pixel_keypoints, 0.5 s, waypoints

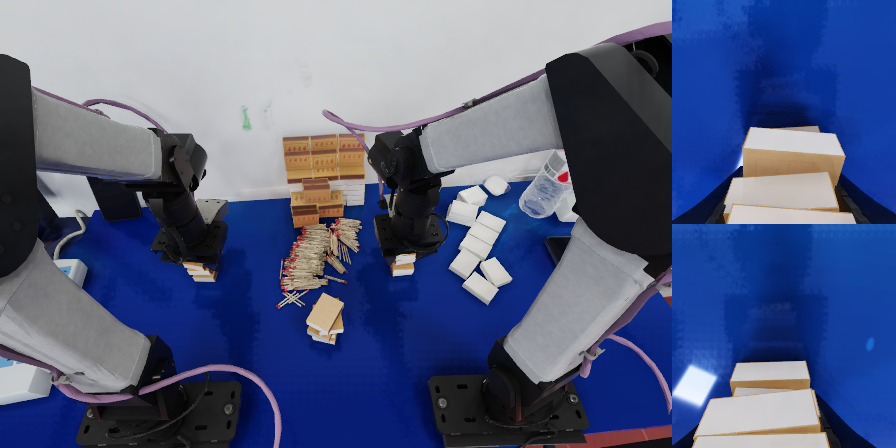R 117 60 620, 1 63 78, 99 -9 7, 37. L -232 71 608, -1 62 79, 100 8 -5, 37. Camera 546, 1 -61 -79

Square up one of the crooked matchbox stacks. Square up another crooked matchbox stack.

R574485500550551500578546499 L348497500384562500357558500
